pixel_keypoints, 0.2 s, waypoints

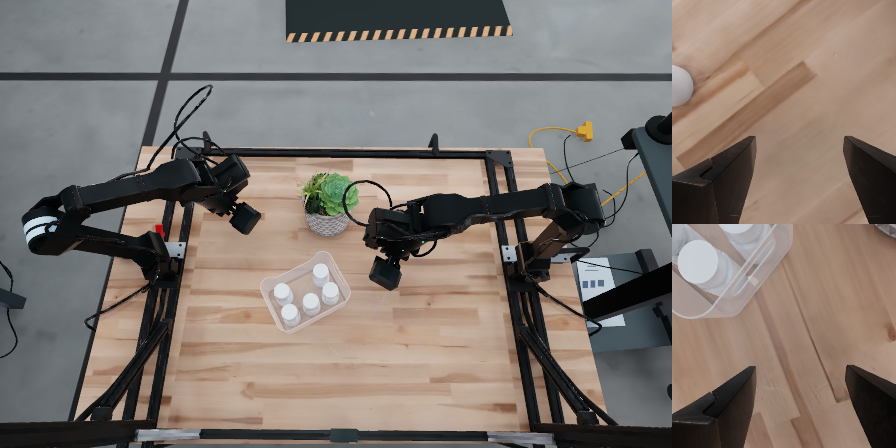R 105 83 963, -37 41 84, 36 -77 53, 47. L -251 -34 1039, 18 19 96, 80 55 -26, 46. Camera 1046, 1 -42 -91

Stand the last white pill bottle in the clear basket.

R571524500540568502549538498 L376456504407484505389465502
